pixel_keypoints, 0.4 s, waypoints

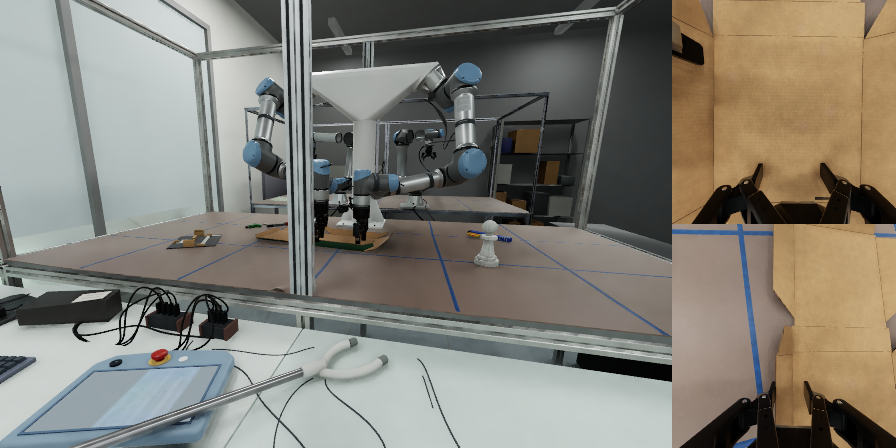R -72 58 1221, -4 93 37, 38 -33 86, 44. L 111 86 1291, 0 98 20, 38 -18 91, 88. Camera 341, 0 -98 -20

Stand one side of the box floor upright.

R485480513480524506486517507 L525489500528524500521533500
